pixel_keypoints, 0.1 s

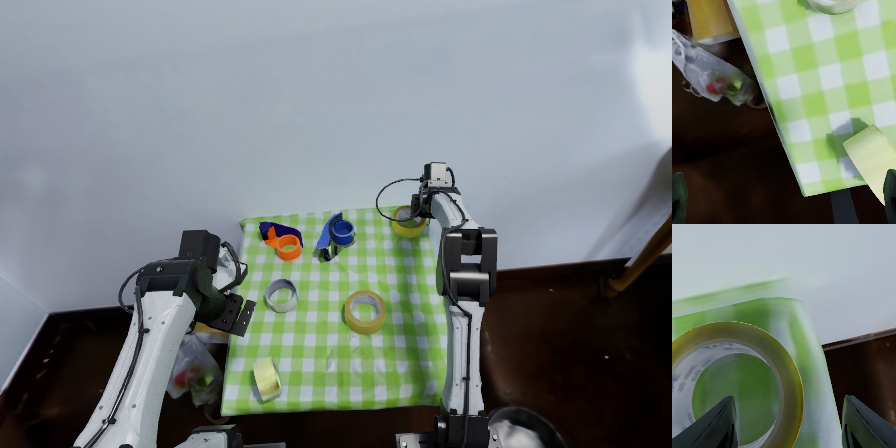R 278 -46 1052, 11 7 99, 99 8 -12, 51. L -234 189 695, -4 45 89, 96 25 -8, 97. Camera 829, -4 -69 -72

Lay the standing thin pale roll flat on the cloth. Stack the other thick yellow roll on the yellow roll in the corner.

R594476455573482461600483461 L386622514421671497370630507
